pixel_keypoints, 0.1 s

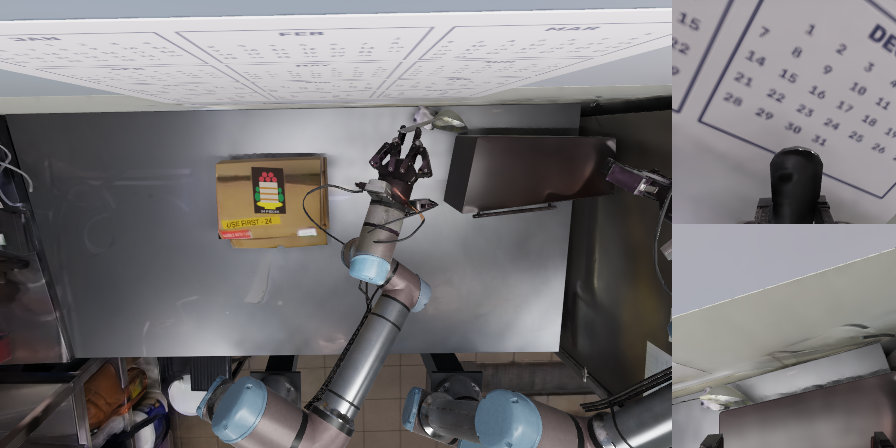R 501 -93 717, -12 -49 86, 96 18 23, 87. L 157 -190 876, 31 -94 16, 86 20 -47, 28. Camera 1200, 0 20 -98

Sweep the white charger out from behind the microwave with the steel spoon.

R846465500 L529446497550367504541366490
